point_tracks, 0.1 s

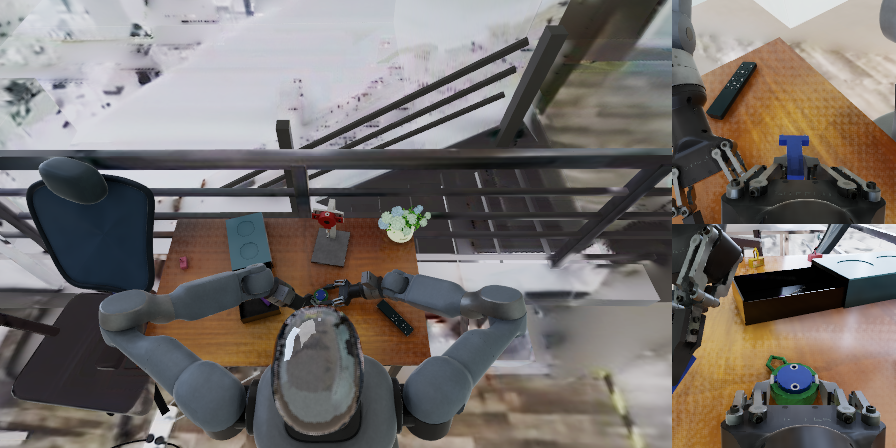R -51 266 1329, -85 22 47, 9 -83 55, 52. L -30 326 1225, 70 53 48, -45 85 -27, 18. Camera 1268, -1 -55 -84
0: (350.4, 291.7, 1.272)
1: (321.0, 305.2, 1.309)
2: (323.2, 286.9, 1.349)
10: (301.0, 304.9, 1.167)
11: (324.7, 324.8, 1.220)
12: (329.8, 314.6, 1.231)

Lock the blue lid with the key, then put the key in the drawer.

0: (350.4, 291.8, 1.272)
1: (321.5, 299.9, 1.320)
2: (322.5, 292.1, 1.337)
10: (300.3, 299.2, 1.161)
11: (322.5, 317.8, 1.223)
12: (325.9, 312.8, 1.227)
